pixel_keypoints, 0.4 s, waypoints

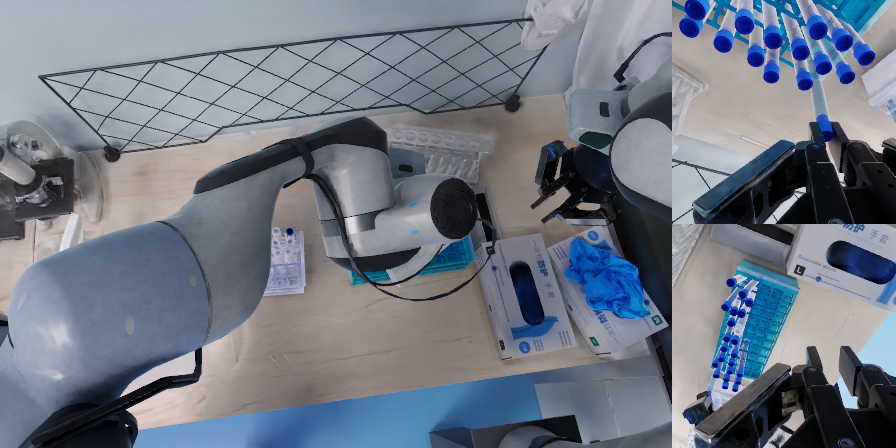R 309 -22 722, -22 44 87, 51 81 -28, 22. L 33 -22 873, -29 -1 96, -75 62 -22, 12. Camera 979, 0 -33 -94

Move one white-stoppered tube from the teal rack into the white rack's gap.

R764412500700463499716493501 L544486525515493523523482520
